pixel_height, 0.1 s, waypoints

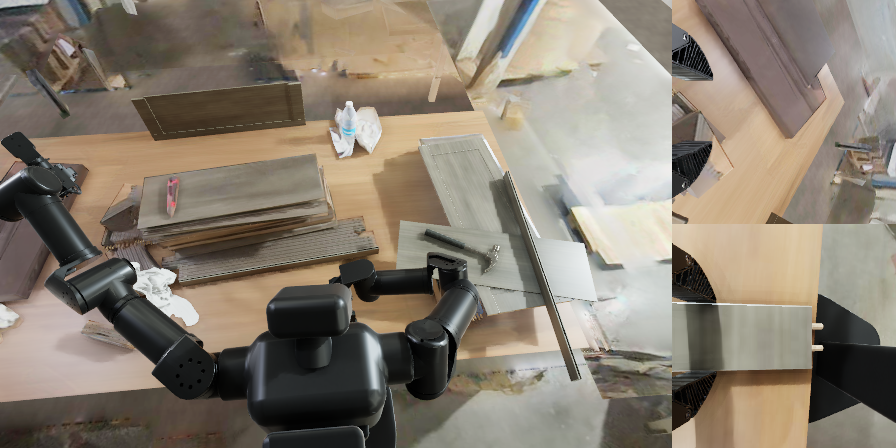R -6 1275 377, 4 97 -26, -99 0 -16, 62. L -832 804 690, -59 64 49, 64 0 77, 55. Camera 1289, -2 83 55, 100 2 0

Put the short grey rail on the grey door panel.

R342336014500500500459 L057183485500500500501
